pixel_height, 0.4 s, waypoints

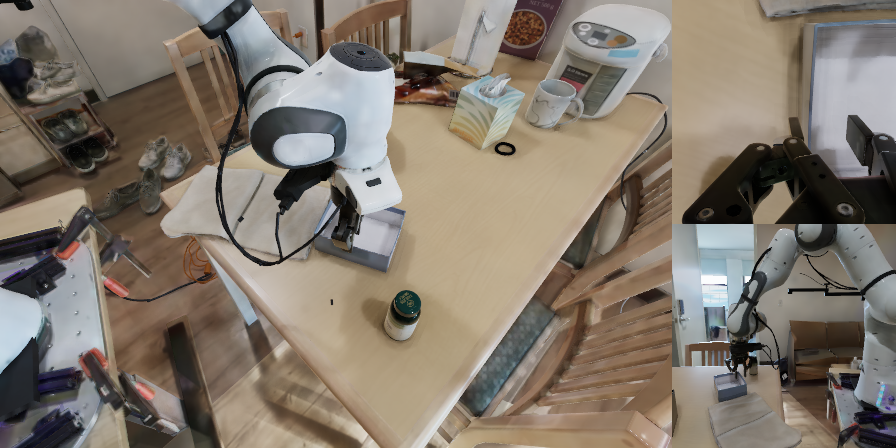R 27 513 374, 0 100 0, 36 0 93, 39. Camera 581, 0 78 62, 100 0 0

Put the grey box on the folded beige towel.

R351249026500501500501
